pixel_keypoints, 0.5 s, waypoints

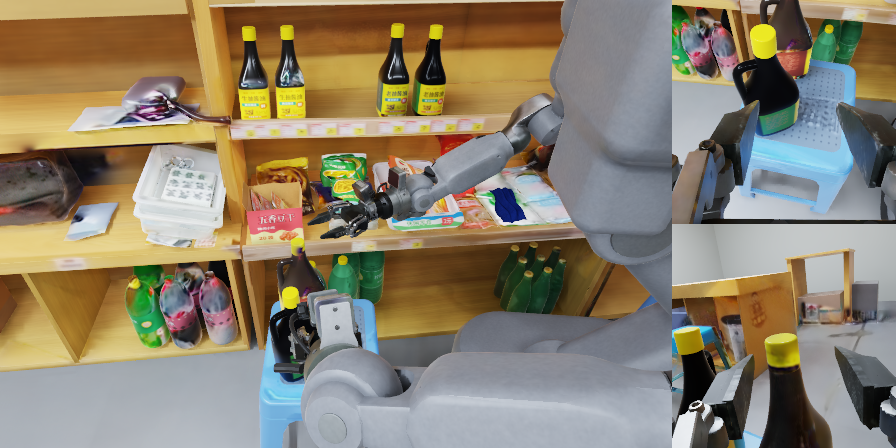R -41 13 1010, -85 31 -43, -53 -51 68, 57. L -25 166 709, -15 -1 99, 98 -12 14, 51. Camera 870, -1 -79 -61

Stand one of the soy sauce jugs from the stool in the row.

R503507479470551474451522478 L494687500507649501461660500
